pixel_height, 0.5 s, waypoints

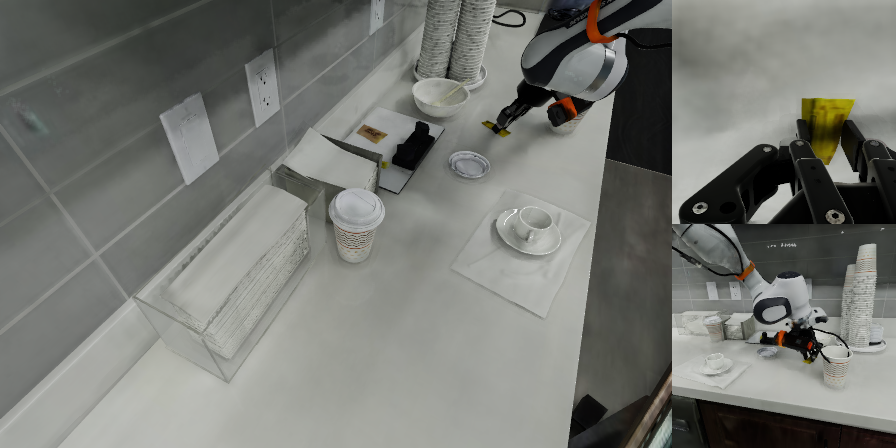R 437 562 857, -22 93 30, -81 0 -59, 28. Camera 576, 0 74 67, 100 -1 0

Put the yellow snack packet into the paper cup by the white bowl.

R502128012500500500513
